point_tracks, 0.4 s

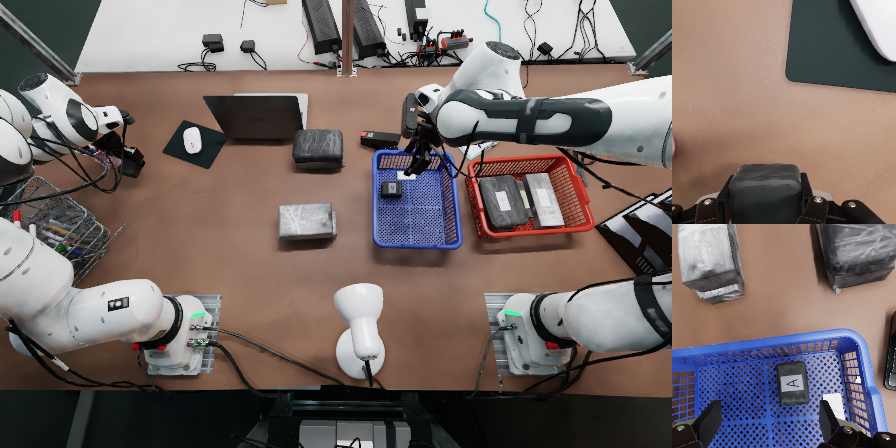R 205 -176 825, -30 40 87, 15 -88 46, 82. L -707 -217 1001, 2 33 94, 97 24 -10, 54. Camera 933, -2 -32 -95
0: (431.1, 135.5, 0.721)
1: (406.2, 177.4, 0.802)
2: (407.3, 149.8, 0.848)
10: (108.3, 141.5, 0.888)
11: (144.1, 164.4, 0.997)
12: (125.4, 160.0, 1.005)

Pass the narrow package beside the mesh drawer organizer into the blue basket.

0: (436.3, 131.4, 0.709)
1: (406.3, 173.6, 0.782)
2: (407.9, 147.1, 0.834)
10: (101.2, 134.2, 0.839)
11: (138.6, 156.4, 0.949)
12: (130.6, 154.6, 0.956)
